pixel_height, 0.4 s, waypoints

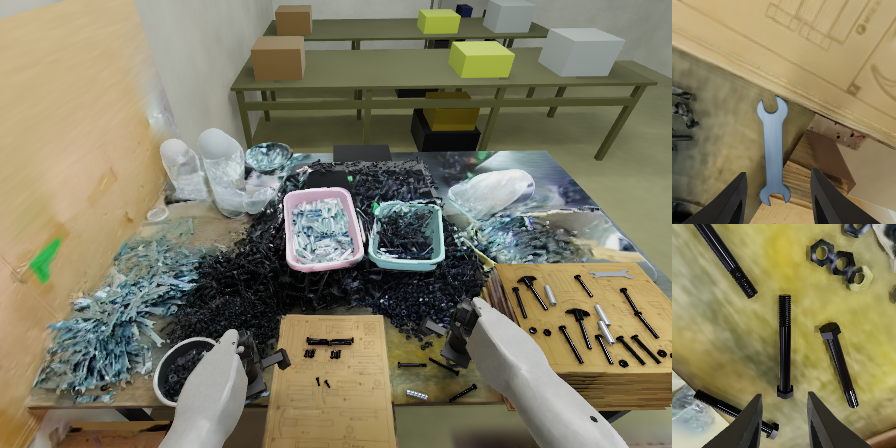R 301 862 413, 1 100 1, 54 -1 84, 28. L -218 872 341, 0 100 -1, 43 -1 -90, 39. Base. Camera 920, -1 67 74, 100 1 0

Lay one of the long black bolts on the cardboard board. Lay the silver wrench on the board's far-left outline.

R450366030497500498501 L255388031501499501501
